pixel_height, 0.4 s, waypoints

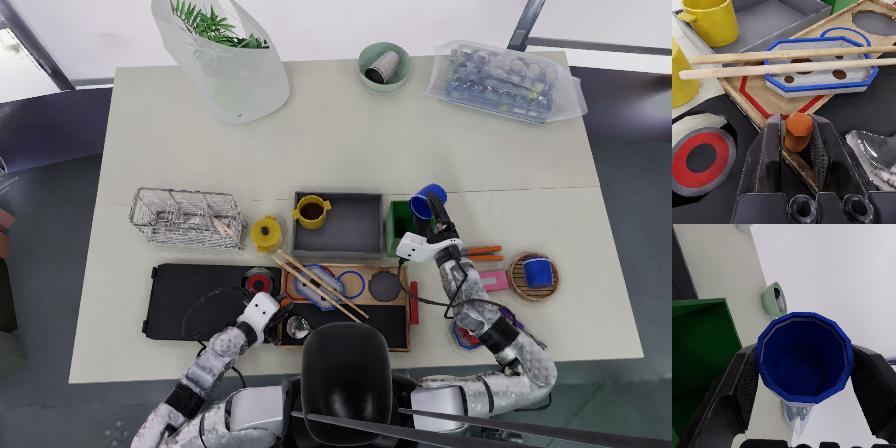R 177 919 406, -28 11 95, 25 -95 19, 56. L -99 1041 240, 59 50 64, 73 0 -68, 16. Camera 1103, 0 93 37, 100 0 0

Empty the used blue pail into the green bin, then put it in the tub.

R422190245487521533459 L286303062500500500494
